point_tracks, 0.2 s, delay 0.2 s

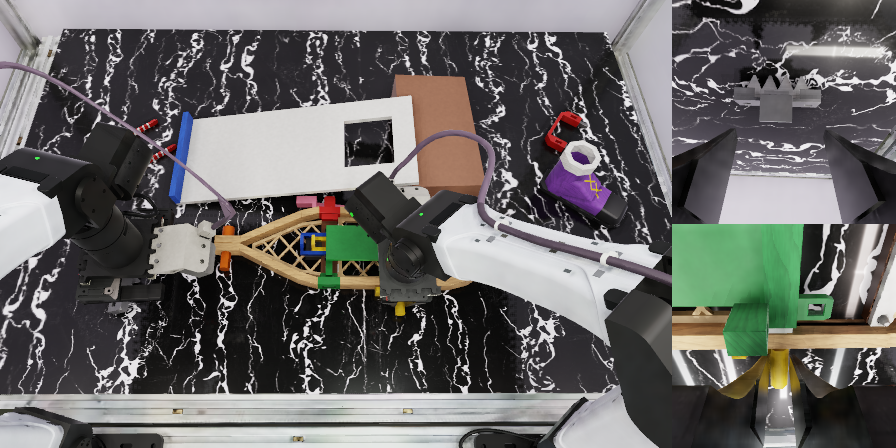R 94 106 734, 2 24 97, 100 -3 -1, 15. L -298 64 682, 0 42 91, 2 91 -42, 70. Camera 724, 1 -45 -89
0: (410.1, 286.0, 0.617)
1: (388.1, 296.0, 0.734)
2: (411.6, 295.2, 0.733)
10: (78.2, 236.0, 0.573)
11: (114.0, 302.7, 0.663)
12: (124.8, 240.6, 0.701)

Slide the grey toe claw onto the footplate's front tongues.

0: (411.3, 288.6, 0.617)
1: (391.8, 300.3, 0.733)
2: (411.2, 299.5, 0.733)
10: (78.2, 235.9, 0.573)
11: (114.1, 302.4, 0.663)
12: (124.8, 240.7, 0.700)
